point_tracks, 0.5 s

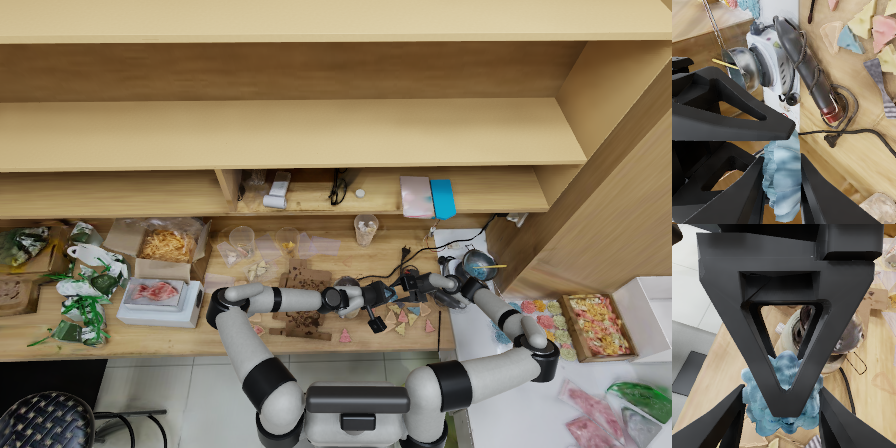R 181 220 1211, -82 37 43, -22 -91 35, 44. L 169 219 1209, 77 5 64, -60 40 69, 20. Camera 1346, 1 -55 -83
0: (428.8, 282.4, 1.159)
1: (396.3, 303.9, 1.200)
2: (390.7, 284.2, 1.223)
10: (362.3, 296.4, 1.132)
11: (385.6, 295.4, 1.223)
12: (394.4, 291.9, 1.196)

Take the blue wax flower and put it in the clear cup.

0: (429.2, 282.3, 1.160)
1: (397.8, 307.9, 1.196)
2: (390.0, 280.1, 1.228)
10: (361.8, 296.3, 1.132)
11: (385.7, 295.1, 1.220)
12: (393.2, 292.1, 1.197)
